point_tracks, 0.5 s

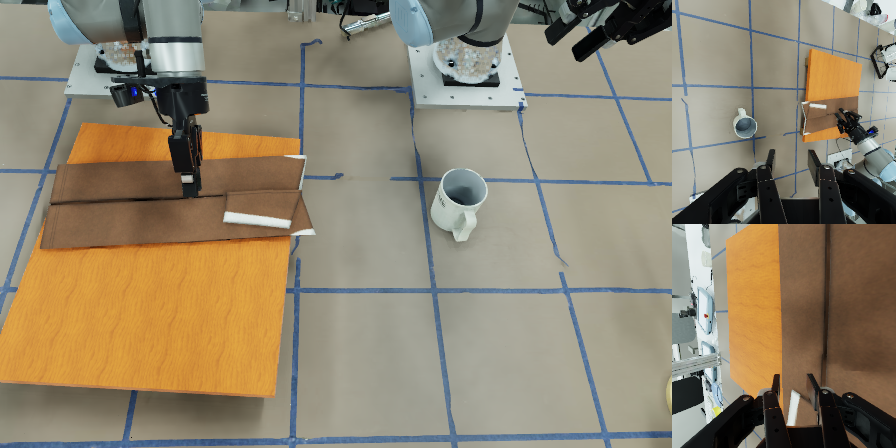R -228 -59 779, 1 95 32, -10 -32 94, 36. L 256 -201 538, -51 44 74, -86 -24 -46, 43. Camera 799, 7 -49 -87
0: (183.6, 109.4, 0.740)
1: (188.7, 191.3, 0.752)
2: (194.9, 182.5, 0.805)
10: (683.5, -52.8, 0.449)
11: (550.9, 28.6, 0.523)
12: (588.0, 52.1, 0.552)

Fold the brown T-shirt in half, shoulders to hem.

0: (176.9, 70.6, 0.698)
1: (183.2, 158.7, 0.717)
2: (190.2, 147.6, 0.774)
10: (683.4, -52.6, 0.449)
11: (550.9, 28.8, 0.523)
12: (587.8, 52.1, 0.552)
